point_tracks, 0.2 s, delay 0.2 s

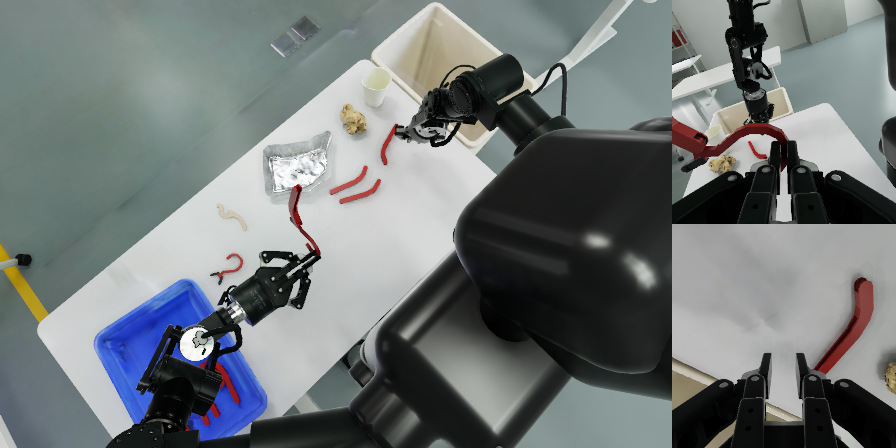R 219 -237 1172, -1 1 100, -100 -8 -1, 25. L -44 64 799, 76 -53 39, 54 84 9, 8. Camera 1121, 0 -26 -96
0: (423.7, 128.7, 1.052)
1: (422.4, 139.7, 1.172)
2: (406.4, 138.4, 1.172)
10: (260.7, 294.8, 0.753)
11: (316.6, 263.5, 0.801)
12: (308.7, 251.4, 0.798)

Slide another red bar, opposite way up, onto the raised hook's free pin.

0: (422.1, 129.5, 1.055)
1: (421.9, 139.8, 1.175)
2: (405.4, 139.0, 1.175)
10: (259.9, 296.0, 0.756)
11: (314.1, 261.7, 0.802)
12: (308.1, 253.2, 0.801)
